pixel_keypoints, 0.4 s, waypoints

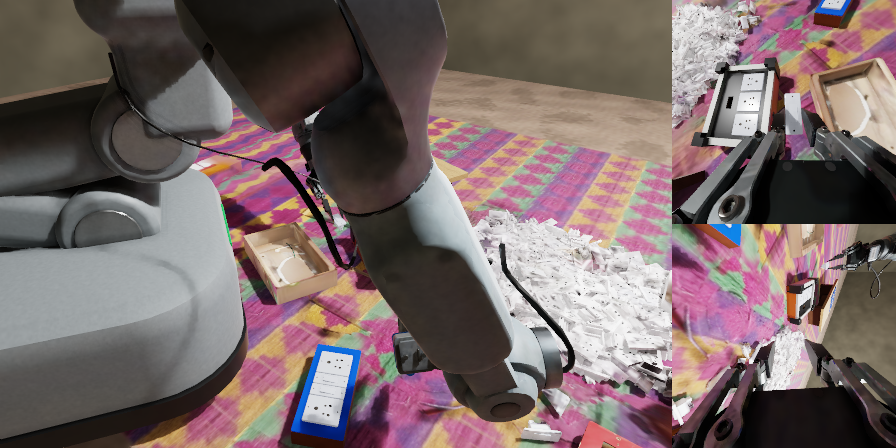R 177 138 730, 10 0 100, -14 -99 1, 43. L 3 -18 1088, 32 94 -12, -94 30 -19, 22. Camera 663, 0 -86 -51

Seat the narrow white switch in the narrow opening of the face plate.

R621651500611657500606595500 L545430510561497506569492500
